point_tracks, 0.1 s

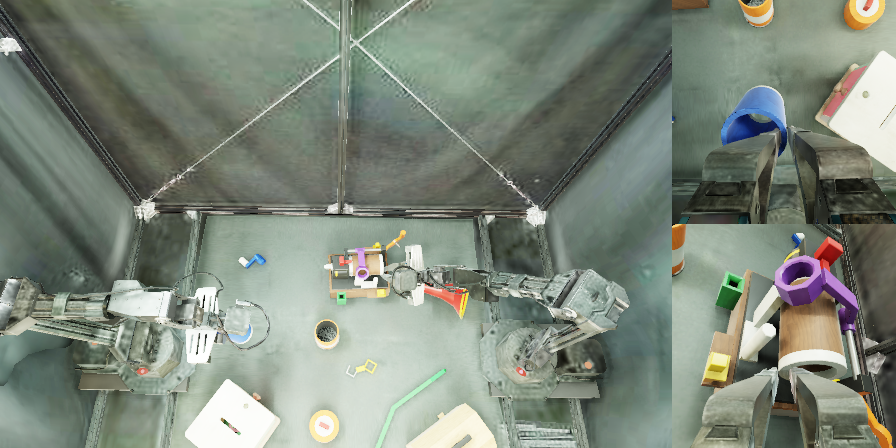R 128 130 1222, -79 1 62, -6 -100 -6, 9. L -244 244 1004, 29 44 85, -1 89 -46, 4. Camera 1245, 1 -45 -89
0: (424.8, 275.3, 1.148)
1: (384.4, 278.0, 1.223)
2: (383.8, 267.3, 1.221)
10: (195.0, 321.2, 0.902)
11: (224.3, 341.0, 0.998)
12: (225.6, 329.9, 1.009)

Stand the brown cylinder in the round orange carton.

0: (436.6, 273.8, 1.148)
1: (395.5, 274.3, 1.224)
2: (395.2, 266.9, 1.222)
10: (195.0, 321.2, 0.902)
11: (224.4, 340.0, 0.999)
12: (225.5, 330.9, 1.008)
